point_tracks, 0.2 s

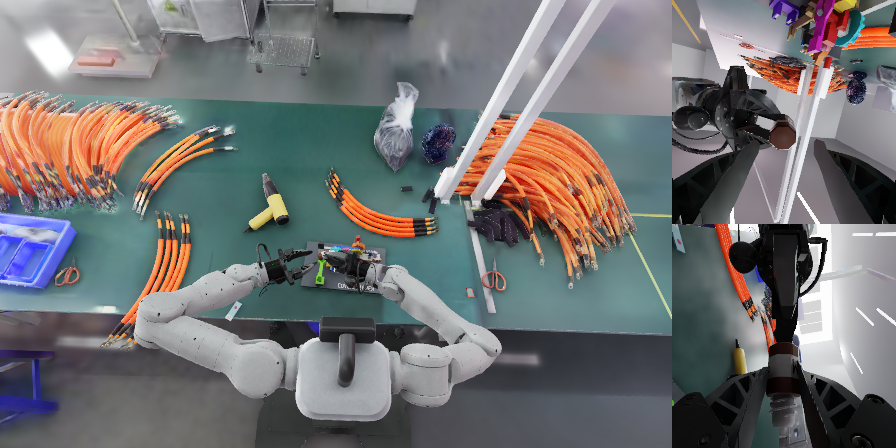R -38 113 1247, -91 -32 26, 2 -66 -75, 26. L -84 122 1237, 93 -27 25, -36 -70 61, 53. Camera 1395, 1 -48 -88
0: (356.6, 268.0, 1.216)
1: (325.2, 259.8, 1.264)
2: (325.1, 252.2, 1.230)
10: (278.8, 269.0, 1.207)
11: (308.8, 251.0, 1.259)
12: (315.5, 266.9, 1.214)

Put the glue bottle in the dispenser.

0: (356.6, 268.0, 1.215)
1: (325.1, 257.7, 1.254)
2: (325.1, 254.3, 1.239)
10: (283.4, 267.2, 1.212)
11: (313.8, 250.7, 1.260)
12: (319.6, 264.7, 1.220)
